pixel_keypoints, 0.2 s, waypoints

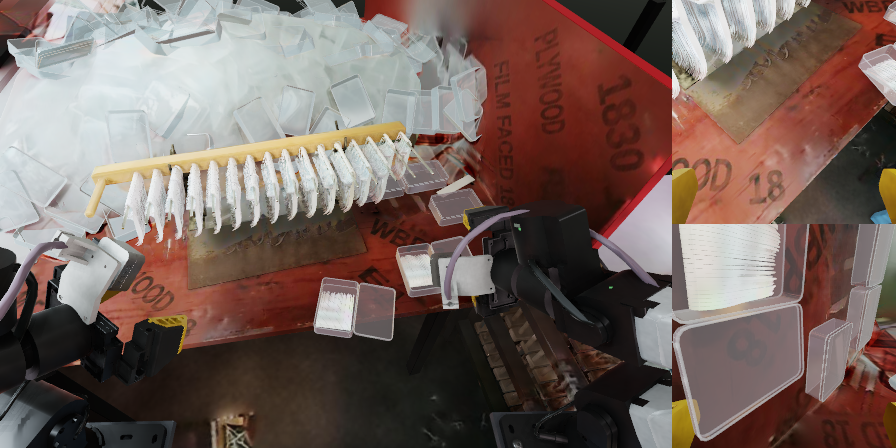R 213 46 604, -20 -17 97, -16 -97 -20, 94. L -224 93 468, 45 -15 88, 83 43 -35, 93. Camera 554, 1 -64 -77

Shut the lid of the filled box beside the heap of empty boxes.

R695574490636588488622491474 L203679500348654498284580502
